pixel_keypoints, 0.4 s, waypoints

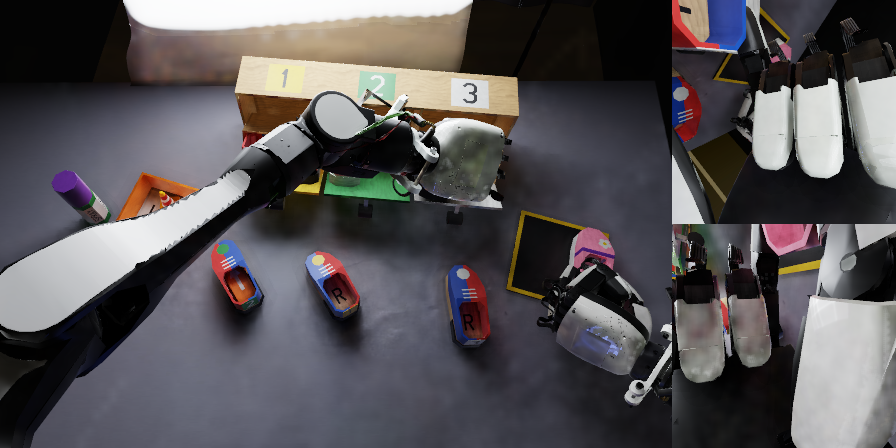R 346 75 714, 15 -14 98, 96 27 -11, 38, tips 39 103 69, 43 40 74, 22 73 5, 37 71 -9, 48 71 -25. L 140 -73 714, 0 49 87, 99 9 -5, 37, tips 44 -103 71, 44 -39 74, 22 -72 11, 34 -72 -3, 47 -70 -18. Camera 726, 0 -40 -92

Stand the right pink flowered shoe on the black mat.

R787622503739579502768591504t500500500i500500500r500500500 L621326514618417513589413512t500500500i500500500
